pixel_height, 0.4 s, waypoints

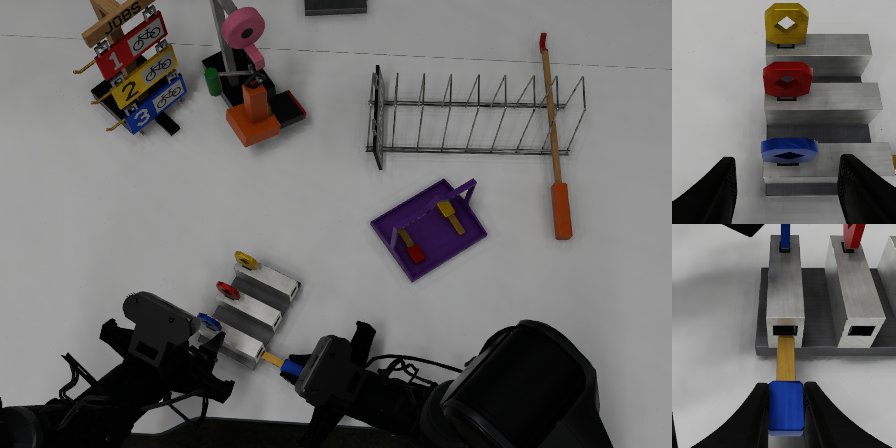R -51 915 199, -74 56 38, 45 0 89, 17. L -169 868 235, 32 70 63, 89 0 -45, 51. Camera 954, 0 92 40, 100 0 0

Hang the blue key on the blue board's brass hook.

R292368039501499501483 L197332086500500500499
